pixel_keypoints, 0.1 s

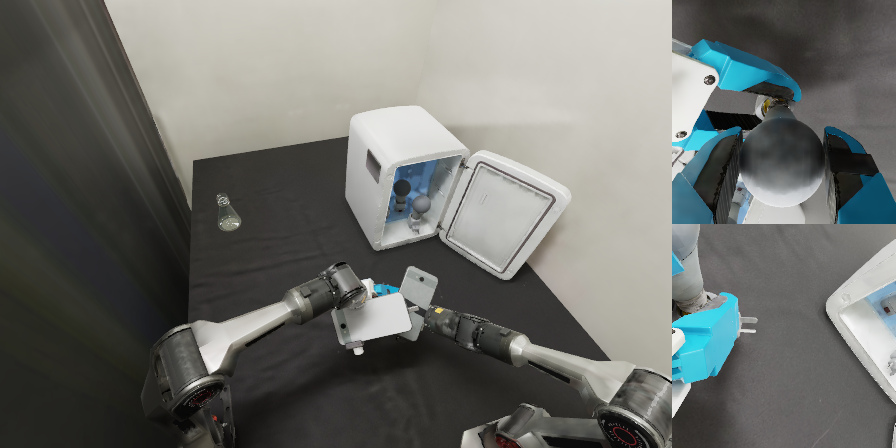R 111 210 895, -53 -6 84, 43 -88 21, 40. L 81 186 823, 26 34 90, -96 21 19, 57. Camera 869, 3 -68 -73

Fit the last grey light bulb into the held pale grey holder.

R570632497537618502540607493 L525600525520614520545609524
